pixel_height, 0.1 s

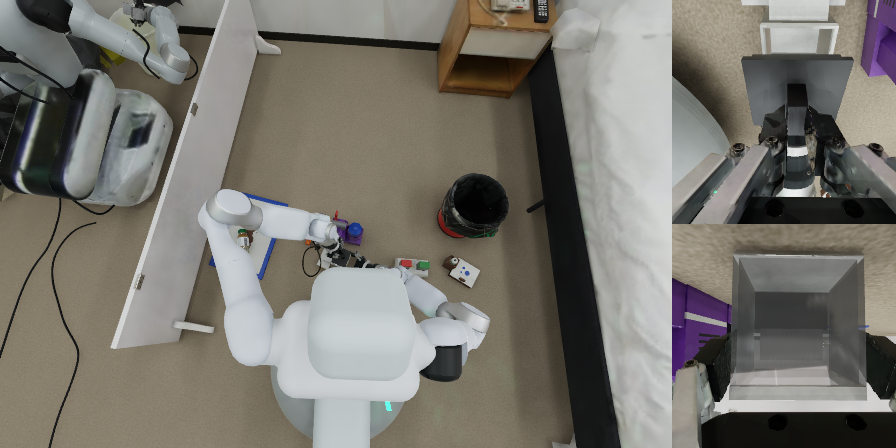R 32 1444 311, -80 48 35, -40 0 -92, 76. L 29 1321 307, 29 95 -13, 40 0 92, 14. Camera 1491, 0 95 32, 100 0 0

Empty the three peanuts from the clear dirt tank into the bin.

R342262042500500499460 L342256154500499501486
